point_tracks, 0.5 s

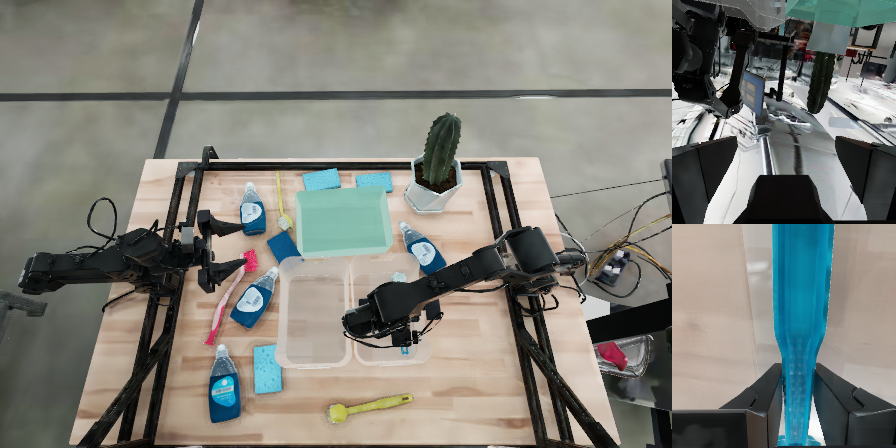R 161 210 893, 22 23 95, -97 10 21, 14. L -204 45 783, 98 -19 5, -19 -82 54, 80. Camera 928, -1 -42 -91
0: (398.2, 308.3, 0.780)
1: (408.1, 308.5, 0.890)
2: (394.4, 309.3, 0.897)
10: (185.9, 255.3, 0.776)
11: (240.5, 225.7, 0.810)
12: (242.7, 265.1, 0.756)

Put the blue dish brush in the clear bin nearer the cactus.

0: (398.3, 308.7, 0.782)
1: (411.2, 308.6, 0.891)
2: (391.4, 309.7, 0.901)
10: (187.7, 249.3, 0.776)
11: (242.7, 221.9, 0.823)
12: (246.0, 258.3, 0.763)
